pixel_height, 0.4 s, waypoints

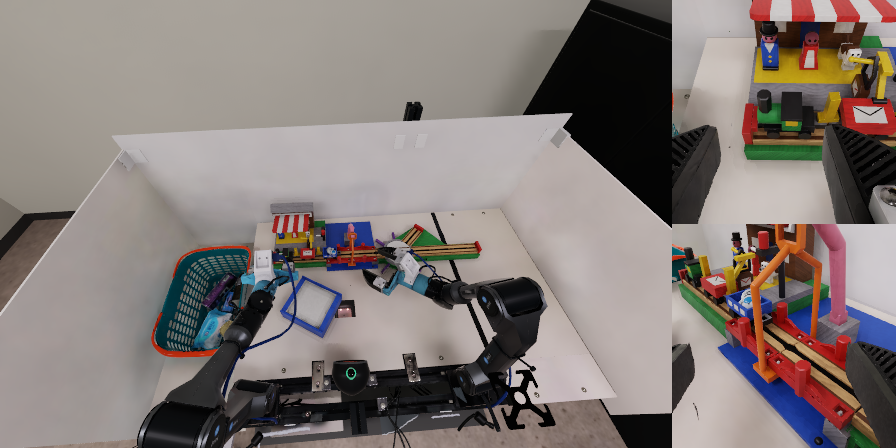R 120 763 435, -79 20 58, 59 0 81, 89. L -206 725 414, -3 52 86, 100 -1 4, 59. Camera 866, -1 79 62, 100 1 0

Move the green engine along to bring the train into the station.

R373262103500500500501 L275261145502499501499
